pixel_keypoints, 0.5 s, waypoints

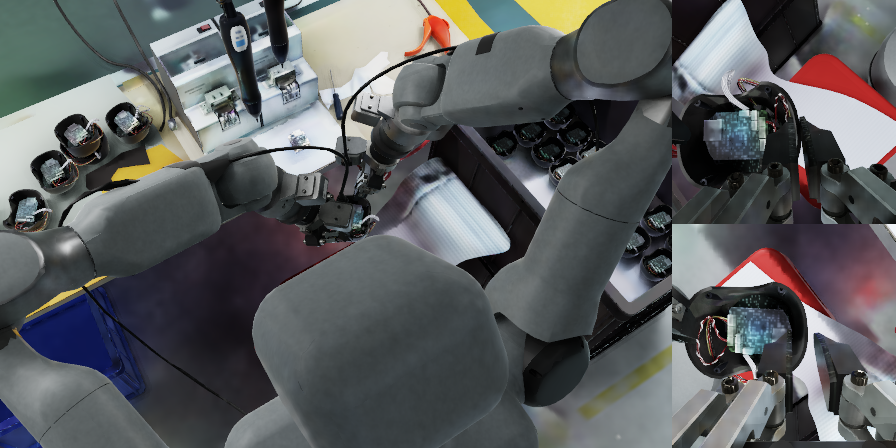R 39 -56 1146, -27 42 87, 13 -87 47, 18. L 22 24 1125, 49 31 81, -15 95 -27, 4. Camera 1089, 0 -47 -88

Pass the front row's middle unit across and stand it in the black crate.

R541409511519466514521451506 L477488500511527501513512499
